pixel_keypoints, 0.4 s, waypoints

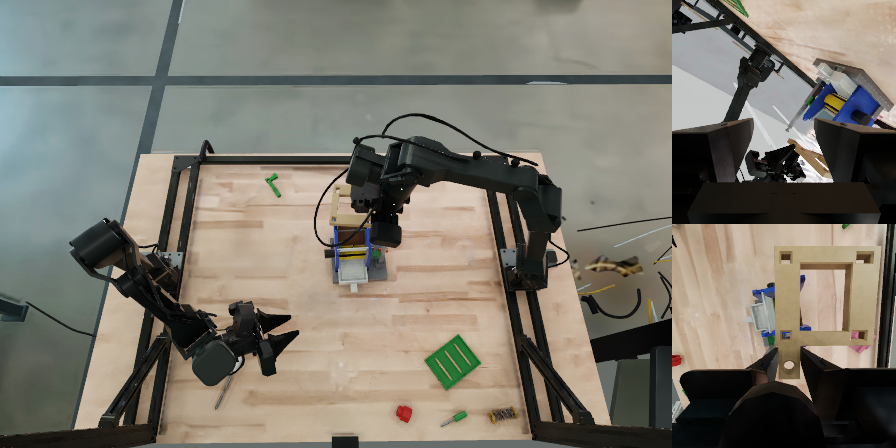R 96 -10 907, -18 44 88, 10 -88 46, 24. L -102 228 892, 91 -23 34, -41 -41 82, 51. Camera 1027, 1 -42 -91

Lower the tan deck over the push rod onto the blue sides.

R563462489544507496544496484 L401679500450637503461669497
